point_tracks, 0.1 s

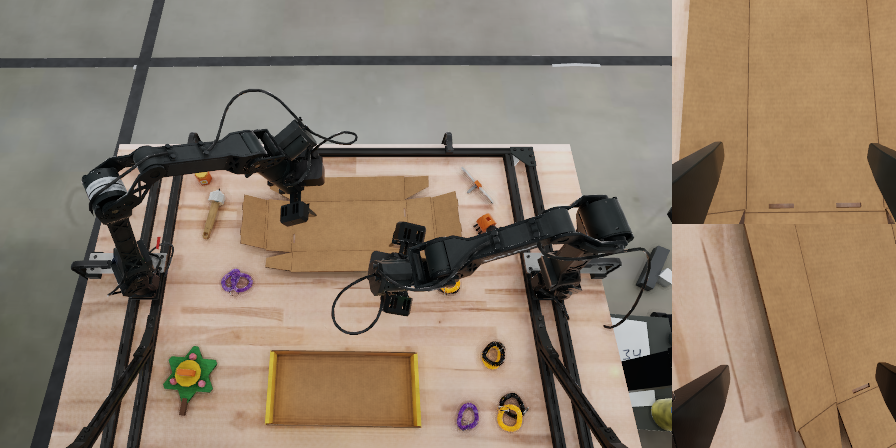R 118 91 998, -29 -1 96, 20 -98 5, 79. L -55 -61 1054, 49 36 80, 1 91 -41, 79. Camera 1047, -1 -41 -91
0: (414.4, 271.2, 0.883)
1: (385.1, 287.7, 0.995)
2: (394.1, 243.2, 1.001)
10: (282.0, 174.7, 0.959)
11: (311.8, 217.0, 1.034)
12: (312.4, 179.2, 1.075)

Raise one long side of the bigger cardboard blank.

0: (414.5, 262.3, 0.891)
1: (385.5, 279.5, 1.004)
2: (390.4, 234.3, 1.005)
10: (282.1, 174.8, 0.958)
11: (311.9, 217.3, 1.033)
12: (312.5, 178.8, 1.075)
